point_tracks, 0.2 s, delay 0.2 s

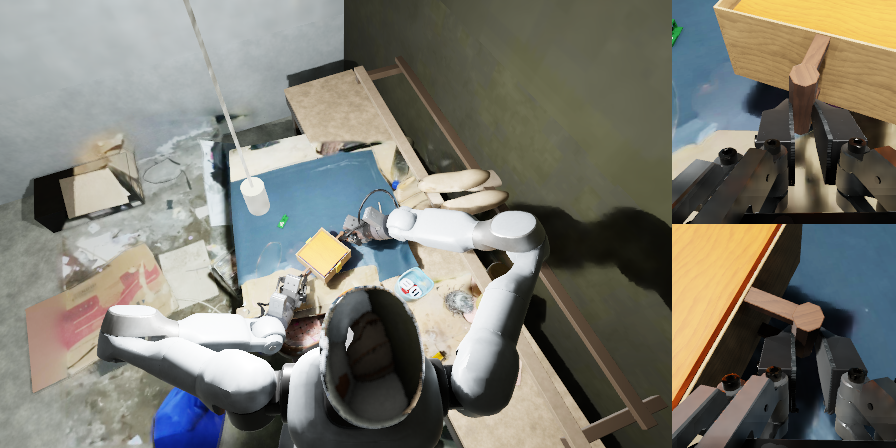R 20 45 1372, -61 16 77, 31 -85 42, 14. L -107 177 1309, 29 -46 84, 95 26 -19, 14. Camera 1342, -2 -50 -87
0: (364.0, 231.9, 1.280)
1: (340.1, 240.8, 1.365)
2: (343.0, 232.6, 1.380)
10: (290.9, 297.5, 1.208)
11: (309.3, 277.3, 1.305)
12: (300.1, 274.4, 1.312)

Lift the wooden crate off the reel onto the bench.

0: (366.4, 223.5, 1.252)
1: (342.8, 230.5, 1.342)
2: (344.8, 225.7, 1.351)
10: (289.5, 287.0, 1.186)
11: (307.7, 267.2, 1.284)
12: (302.3, 265.3, 1.288)
